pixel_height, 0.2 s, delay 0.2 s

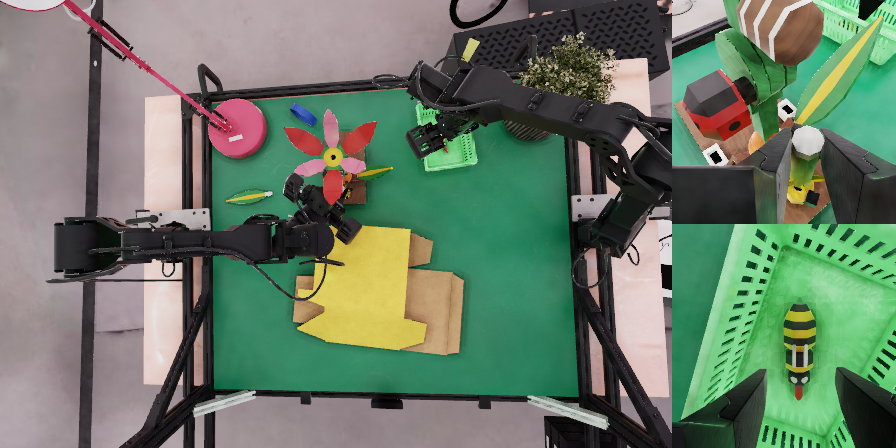R 141 803 228, -4 100 2, 88 3 48, 36. L -82 749 104, 51 57 64, 78 -1 -62, 15. Camera 854, -12 99 4, 99 12 0

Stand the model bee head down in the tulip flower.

R441140019500500500495 L342191093500500501485
